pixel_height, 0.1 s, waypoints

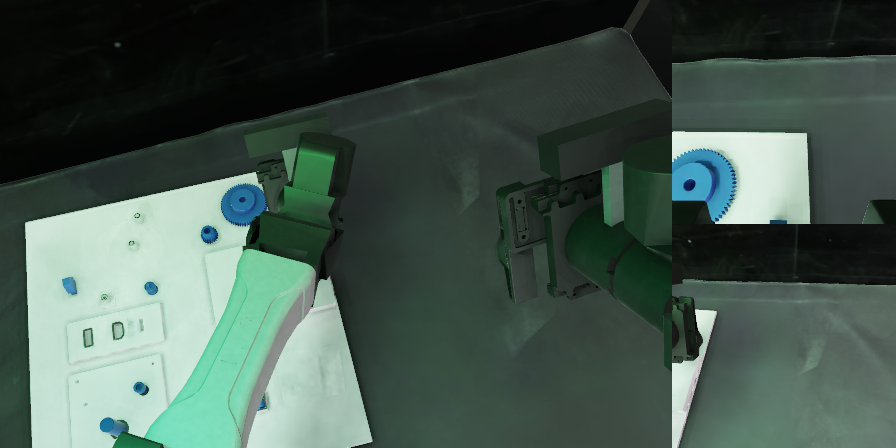R 176 520 224, -25 65 72, 95 0 33, 73. L -60 723 356, -18 69 70, 97 0 25, 29. Camera 757, -2 91 42, 100 2 0

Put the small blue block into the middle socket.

R540243236500500500500 L297213032498501500501
